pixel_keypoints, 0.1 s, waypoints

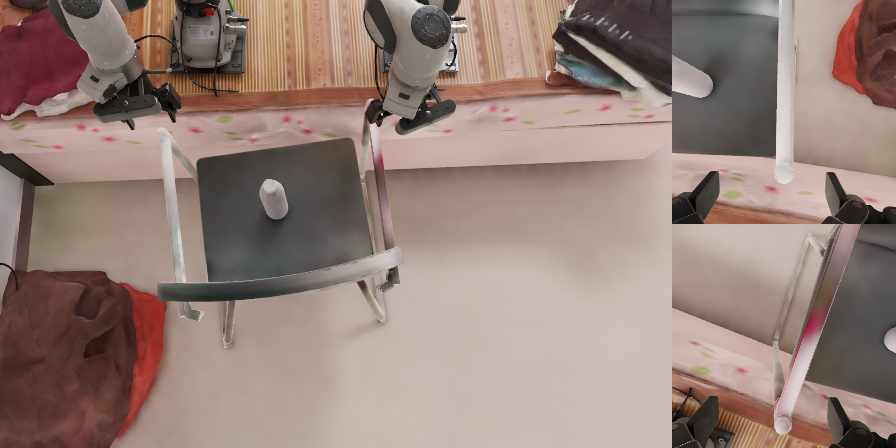R 132 -239 1303, -7 24 97, -91 39 -16, 89. L -403 -223 1309, 7 45 89, -99 17 -1, 89. Camera 1459, -1 -26 -96

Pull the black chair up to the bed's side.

R569301501581326501537352500 L295292493290355493342340493
